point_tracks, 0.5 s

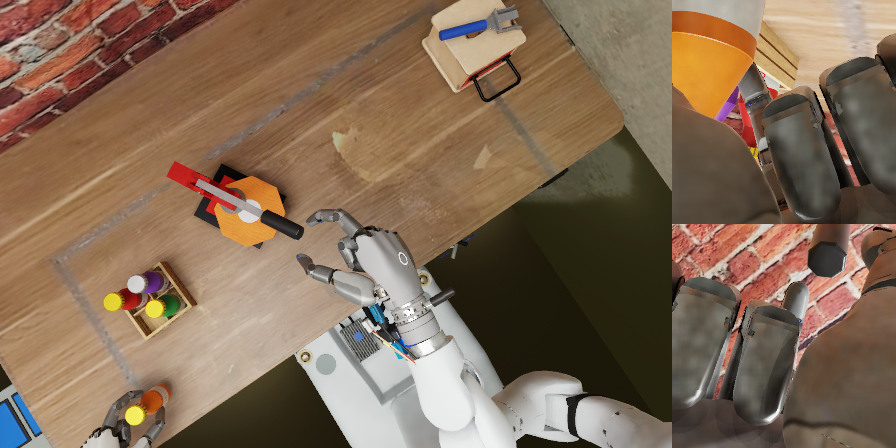R -38 25 639, -87 -18 46, -26 96 -13, 40, tips -69 -136 233, -65 -187 234, -33 -144 134, -12 -146 130, 7 -153 122. L -368 357 877, 38 -46 80, -80 -60 4, 40, tips -58 139 219, -58 191 221, -24 149 122, -4 151 119, 16 156 110. Camera 979, 1 -7 -100
0: (386.6, 259.1, 0.583)
1: (315.5, 221.2, 0.643)
2: (304.1, 261.5, 0.635)
3: (-0.069, -0.136, 0.233)
4: (-0.065, -0.187, 0.234)
5: (-0.033, -0.144, 0.134)
6: (-0.012, -0.146, 0.130)
7: (0.007, -0.153, 0.122)
10: (101.0, 458.0, 0.780)
11: (138.0, 395.1, 0.878)
12: (161.9, 413.8, 0.876)
13: (-0.058, 0.139, 0.219)
14: (-0.058, 0.191, 0.221)
15: (-0.024, 0.149, 0.122)
16: (-0.004, 0.151, 0.119)
17: (0.016, 0.156, 0.110)

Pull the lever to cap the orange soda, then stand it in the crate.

0: (386.6, 259.1, 0.583)
1: (315.7, 220.5, 0.643)
2: (303.9, 262.3, 0.635)
3: (-0.068, -0.137, 0.233)
4: (-0.065, -0.186, 0.234)
10: (101.5, 457.4, 0.778)
11: (140.7, 396.2, 0.875)
12: (160.0, 411.1, 0.874)
